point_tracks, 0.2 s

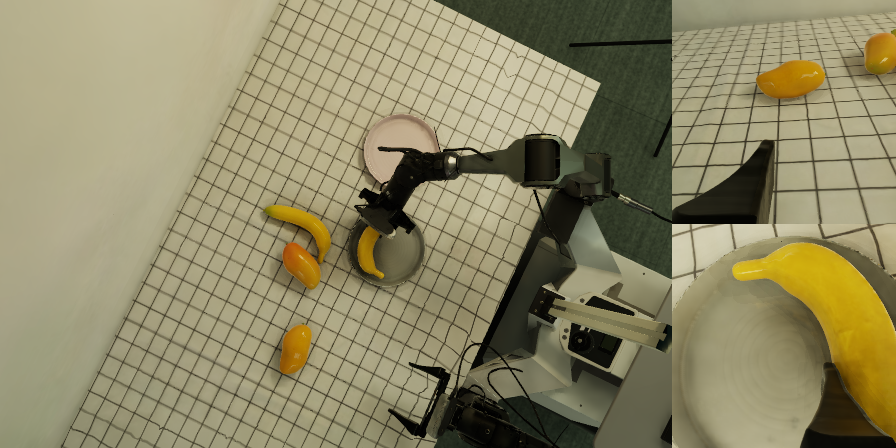R 95 9 1397, -28 56 78, -78 -60 15, 34. L 148 359 1286, -87 -35 36, 43 -89 16, 100. Camera 1435, 0 -6 -100
0: (394.0, 197.8, 1.303)
1: (385.2, 234.8, 1.392)
2: (367.1, 221.0, 1.401)
10: (455.9, 414.9, 1.243)
11: (415.4, 363.4, 1.295)
12: (392.7, 415.1, 1.276)

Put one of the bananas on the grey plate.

0: (393.4, 198.3, 1.308)
1: (384.1, 234.4, 1.399)
2: (368.2, 222.4, 1.407)
